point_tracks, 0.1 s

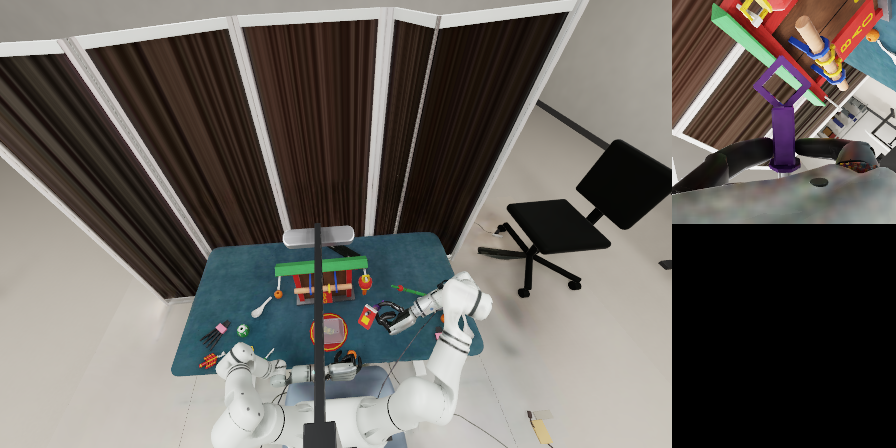R 151 303 951, -70 -42 58, -46 88 8, 15, tips 2 106 105, -9 119 135, -14 82 80, -29 82 69, -48 84 66. L 57 556 1103, 26 -12 96, 96 18 -24, 71, tips -2 81 126, 12 142 140, 14 82 76, 29 81 63, 47 85 58. Camera 1255, -4 -69 -73
0: (405.6, 328.8, 0.881)
1: (379.8, 303.2, 0.949)
2: (375.2, 311.4, 0.952)
3: (0.002, 0.106, 0.105)
4: (-0.009, 0.119, 0.135)
5: (-0.014, 0.082, 0.080)
6: (-0.029, 0.082, 0.069)
7: (-0.048, 0.084, 0.066)
10: (343.0, 374.8, 0.988)
11: (360.1, 359.0, 1.092)
12: (339.3, 352.6, 1.113)
13: (-0.002, 0.081, 0.126)
14: (0.012, 0.142, 0.140)
15: (0.014, 0.082, 0.076)
16: (0.029, 0.081, 0.063)
17: (0.047, 0.085, 0.058)

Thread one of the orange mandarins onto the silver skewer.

0: (405.6, 328.8, 0.881)
1: (378.8, 304.9, 0.950)
2: (376.2, 309.6, 0.952)
3: (0.002, 0.106, 0.106)
10: (343.8, 376.0, 0.991)
11: (361.5, 360.2, 1.095)
12: (339.4, 353.3, 1.118)
13: (-0.002, 0.082, 0.126)
